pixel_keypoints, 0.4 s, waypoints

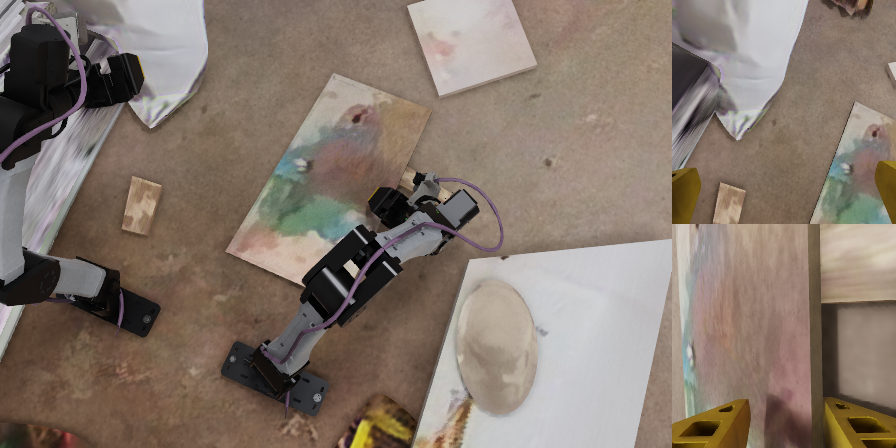R 95 -42 1400, -44 -39 81, 64 50 59, 37. L -354 -230 1051, 17 -46 87, 97 -9 -23, 94. Camera 1353, 0 -29 -96

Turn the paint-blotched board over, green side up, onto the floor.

R581505504546465511551472496 L227309500302265500233282501
